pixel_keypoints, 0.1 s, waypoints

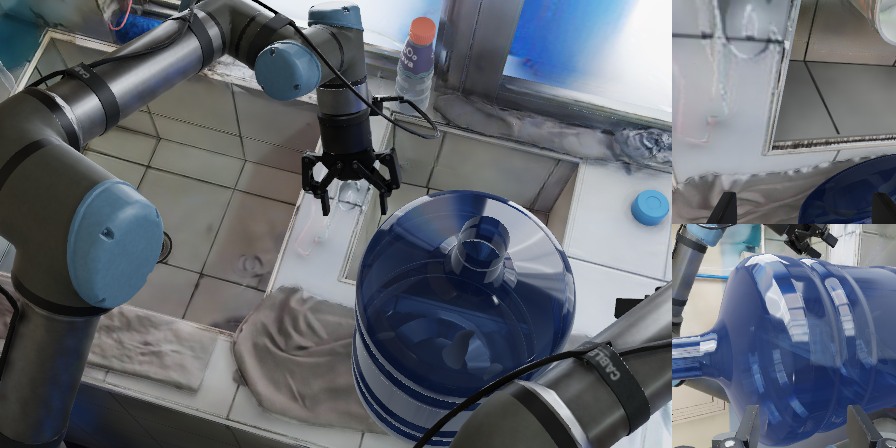R 320 106 911, -85 2 53, 47 49 74, 60. L 31 -16 1299, 12 88 46, 97 -1 -23, 87. Camera 1452, 0 -44 -90

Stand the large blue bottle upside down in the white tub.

R876680571776635538775677548 L484373487537478471466495472
